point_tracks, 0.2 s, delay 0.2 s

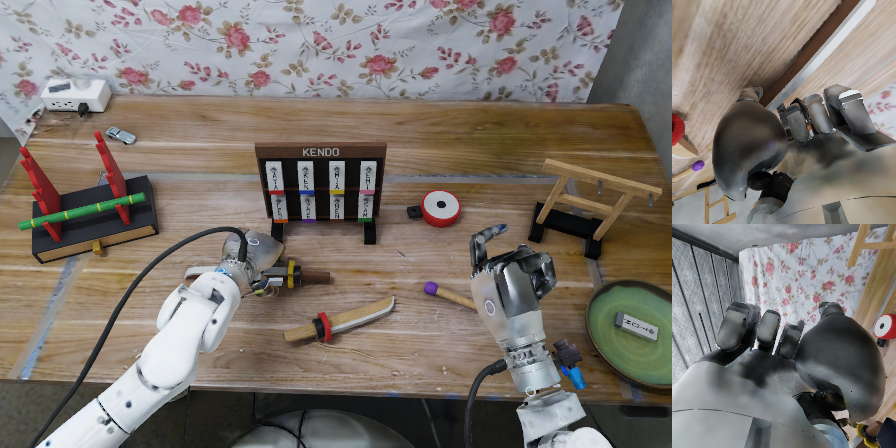R 258 24 741, 31 -63 71, 66 68 32, 35, tips 29 -136 246, 30 -181 245, 29 -143 144, 51 -138 138, 63 -148 117. L -118 101 976, -2 47 88, 3 -88 47, 25, tips -43 151 229, -41 186 228, -14 157 133, 6 160 130, 24 168 117. Camera 877, 0 -57 -82
0: (508.2, 302.0, 0.656)
1: (503.5, 227.8, 0.733)
2: (524.2, 253.0, 0.750)
3: (0.029, -0.136, 0.246)
4: (0.030, -0.181, 0.245)
5: (0.029, -0.143, 0.144)
6: (0.051, -0.138, 0.138)
7: (0.063, -0.148, 0.117)
10: (267.8, 250.3, 0.870)
11: (275.3, 266.1, 0.987)
12: (273.2, 288.1, 0.966)
13: (-0.043, 0.151, 0.229)
14: (-0.041, 0.186, 0.228)
15: (-0.014, 0.157, 0.133)
16: (0.006, 0.160, 0.130)
17: (0.024, 0.168, 0.117)

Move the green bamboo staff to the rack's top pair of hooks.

0: (508.1, 301.9, 0.656)
1: (503.1, 227.3, 0.732)
2: (524.5, 253.5, 0.750)
3: (0.030, -0.137, 0.246)
4: (0.030, -0.180, 0.245)
10: (265.3, 242.0, 0.851)
11: (273.1, 258.5, 0.968)
12: (270.7, 282.3, 0.945)
13: (-0.043, 0.152, 0.228)
14: (-0.041, 0.185, 0.228)
